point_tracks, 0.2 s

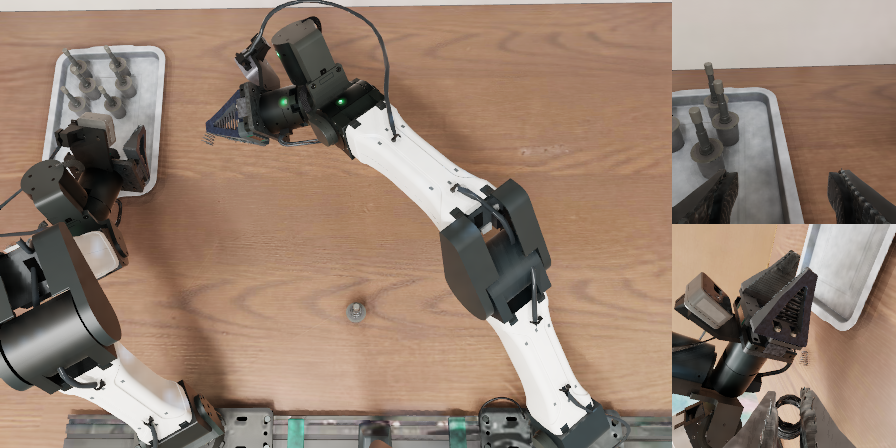R -170 -138 801, -91 16 38, 39 4 92, 14. L -332 -144 878, 13 -82 55, 99 11 -8, 42. Camera 888, -2 -32 -95
0: (291.1, 107.1, 0.756)
1: (210.0, 125.0, 0.785)
2: (223.7, 129.8, 0.816)
10: (95.6, 193.2, 0.812)
11: (143.0, 134.2, 0.875)
12: (105.0, 130.4, 0.880)

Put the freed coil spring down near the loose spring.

0: (291.1, 107.1, 0.756)
1: (212.8, 126.0, 0.791)
2: (221.0, 128.8, 0.810)
10: (103.2, 220.9, 0.767)
11: (164.4, 162.3, 0.827)
12: (126.2, 150.9, 0.834)
